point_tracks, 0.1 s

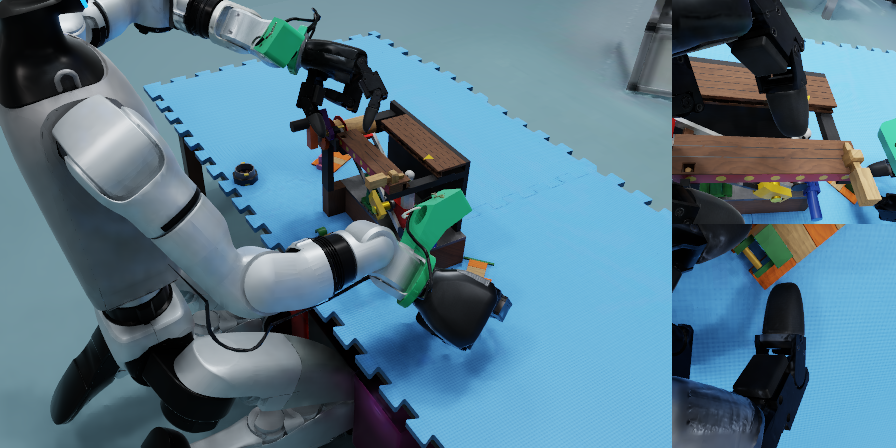R 172 100 871, 20 28 94, 94 22 -26, 32, tips 5 66 126, 2 106 119, -42 46 51. L 11 -128 877, 7 100 -5, -96 8 26, 51, tips -8 -57 130, -9 -116 125, -46 -48 60. Camera 655, 0 -79 -62
0: (465.5, 281.8, 0.758)
1: (447.2, 295.2, 0.878)
2: (486.1, 304.9, 0.864)
3: (0.005, 0.066, 0.126)
4: (0.002, 0.106, 0.119)
5: (-0.042, 0.046, 0.051)
10: (338.5, 38.7, 0.883)
11: (319.0, 130.4, 0.886)
12: (370.8, 124.1, 0.868)
13: (-0.008, -0.057, 0.130)
14: (-0.009, -0.116, 0.125)
15: (-0.046, -0.048, 0.060)

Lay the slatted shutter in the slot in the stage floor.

0: (465.2, 282.6, 0.769)
1: (444.8, 296.1, 0.889)
2: (488.4, 306.8, 0.874)
3: (0.006, 0.067, 0.126)
4: (0.003, 0.106, 0.119)
10: (338.5, 38.7, 0.883)
11: (317.0, 130.7, 0.887)
12: (373.2, 123.9, 0.867)
